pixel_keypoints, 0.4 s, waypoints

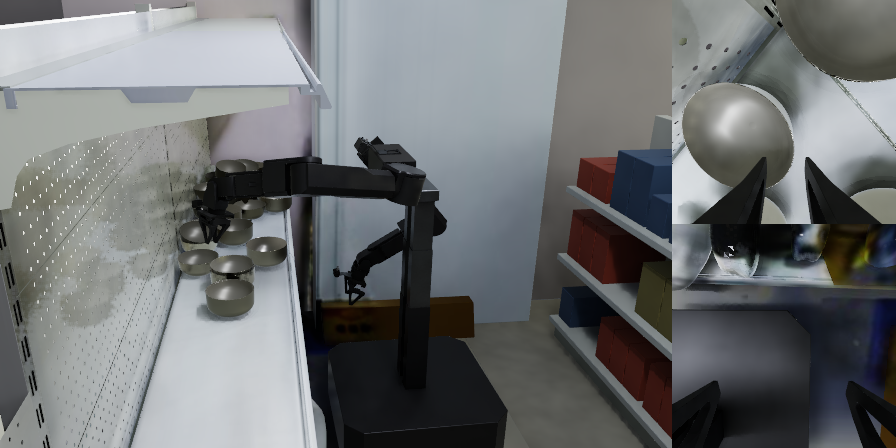R 55 300 2555, -34 90 28, -13 -35 93, 99. L -388 49 1935, -20 94 26, 61 -8 79, 29. Base. Camera 795, 0 -94 -34

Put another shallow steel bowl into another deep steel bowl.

R524570500516618500511599500 L383484506385537507371540503
